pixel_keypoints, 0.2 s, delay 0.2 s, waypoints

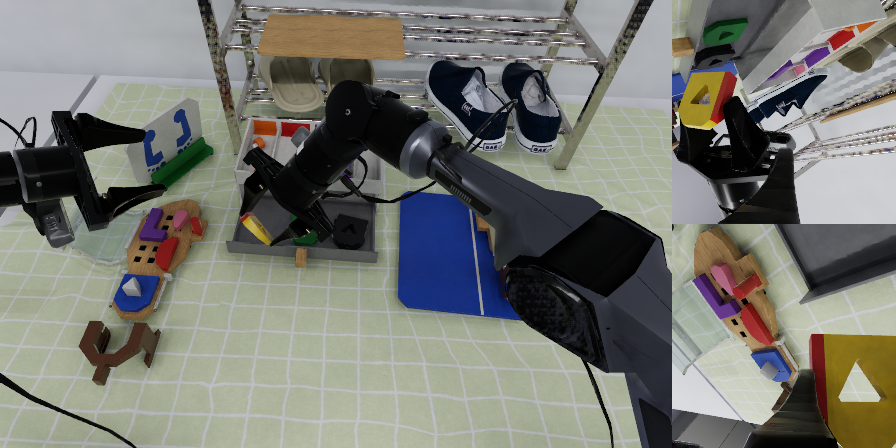R -98 -1 595, -59 53 60, 69 73 3, 51. L -241 -75 541, 73 -21 65, -41 -90 17, 71. Camera 579, 2 -64 -77

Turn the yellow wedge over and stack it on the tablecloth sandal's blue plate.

R513387454426430411434464399 L271433504377381478387490465
